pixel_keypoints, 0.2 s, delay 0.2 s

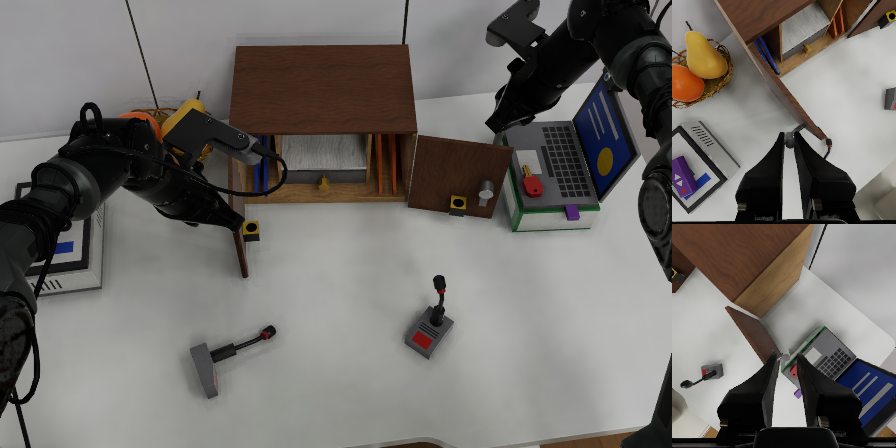R 224 -143 915, -25 34 91, 69 -60 41, 24. L -164 -19 875, 21 25 95, 85 44 -30, 11. Camera 869, 0 -56 -83

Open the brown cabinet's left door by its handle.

L266365542322429535309414534
